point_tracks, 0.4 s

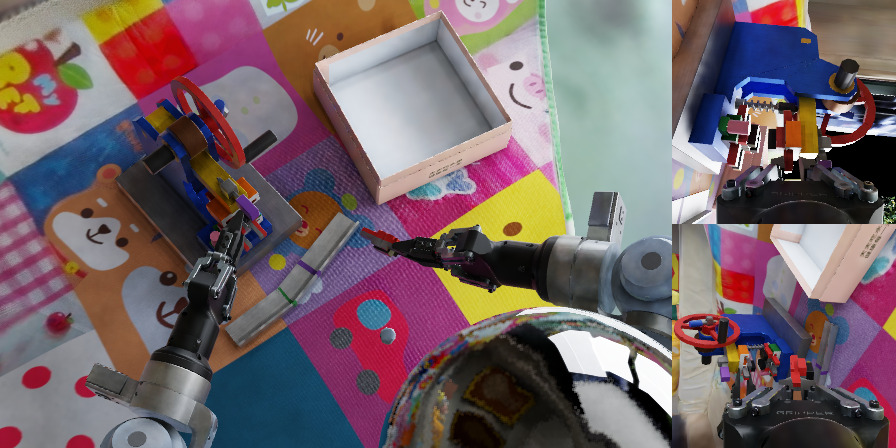R 76 28 1059, -82 -10 56, 45 49 75, 10. L -112 -3 1072, 30 -86 40, -7 -44 -90, 17. Camera 1113, 0 -39 -92
0: (498.4, 261.4, 0.992)
1: (396.9, 242.3, 1.048)
2: (407.2, 254.6, 1.070)
10: (202.3, 315.0, 1.024)
11: (236.8, 214.6, 1.056)
12: (241.9, 228.7, 1.089)

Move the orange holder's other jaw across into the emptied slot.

0: (451.3, 285.9, 1.002)
1: (354.0, 249.1, 1.046)
2: (358.4, 257.2, 1.063)
10: (191.9, 344.1, 1.012)
11: (227.9, 242.1, 1.044)
12: (233.3, 255.4, 1.077)
